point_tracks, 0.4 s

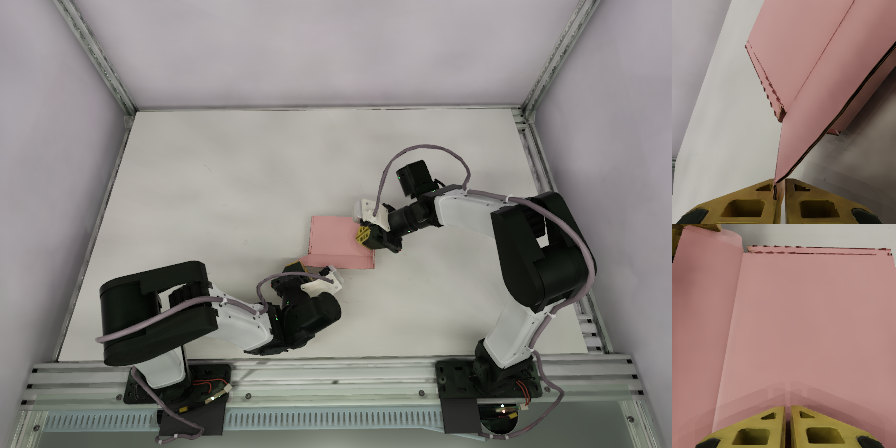R 56 34 894, -76 34 55, -2 -86 51, 0. L -82 94 875, -1 -63 78, 45 69 56, 0. Camera 852, 0 -49 -87
0: (406.3, 220.4, 0.827)
1: (361.1, 242.7, 0.889)
2: (360.6, 235.0, 0.899)
10: (294.9, 309.3, 0.781)
11: (301.2, 269.1, 0.880)
12: (296.6, 263.3, 0.869)

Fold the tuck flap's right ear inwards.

0: (406.2, 220.4, 0.827)
1: (361.1, 242.7, 0.889)
2: (360.6, 235.0, 0.899)
10: (295.4, 311.3, 0.785)
11: (303.1, 270.2, 0.883)
12: (296.5, 265.7, 0.874)
